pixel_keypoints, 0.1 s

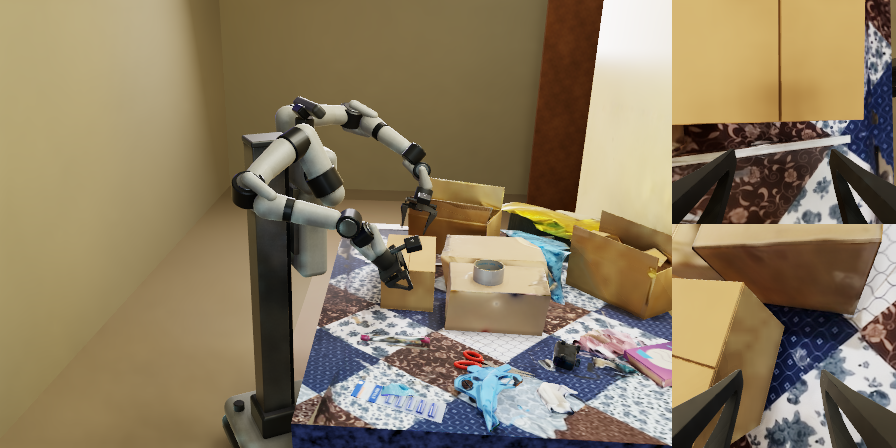R 197 154 1776, 65 57 50, 9 60 -79, 59. L 254 14 2106, -29 95 -6, -95 -29 6, 70. Base. Camera 878, 0 -94 -34

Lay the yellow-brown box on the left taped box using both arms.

R545563509568583510574614507 L586469504562514504590527504 B500500500
